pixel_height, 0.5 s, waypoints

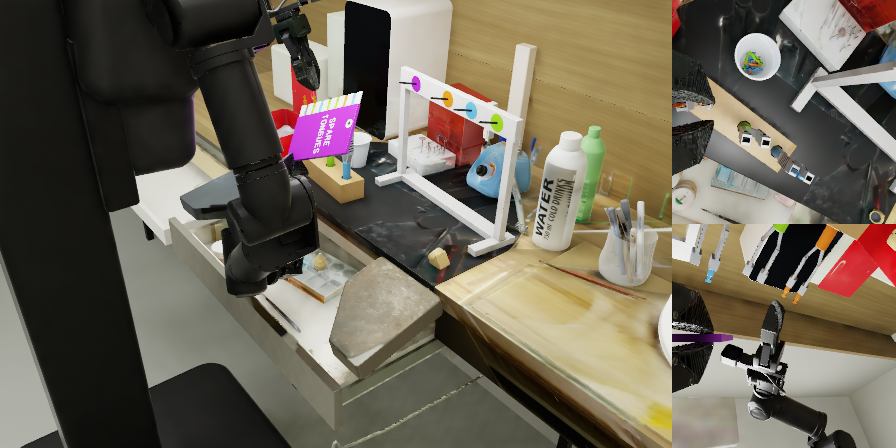R -97 587 1241, 8 -57 81, -72 -60 -35, 7. L -60 508 1467, 33 92 -20, -38 -7 -92, 16. Camera 737, -1 52 85, 100 1 0

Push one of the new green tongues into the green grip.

R294157150500500500493 L316085253469532512506
